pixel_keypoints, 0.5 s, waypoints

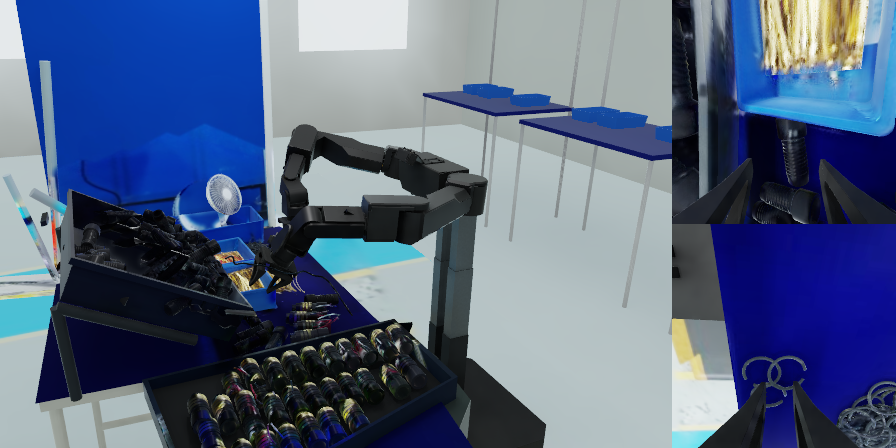R -133 67 1979, -1 94 34, -90 14 -41, 20. L -196 160 1555, -58 75 31, 78 40 49, 51. Base. Camera 777, 0 -94 -34

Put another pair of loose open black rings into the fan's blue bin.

R461482501468531502454535500 L444549489433606494407593490 B500500500
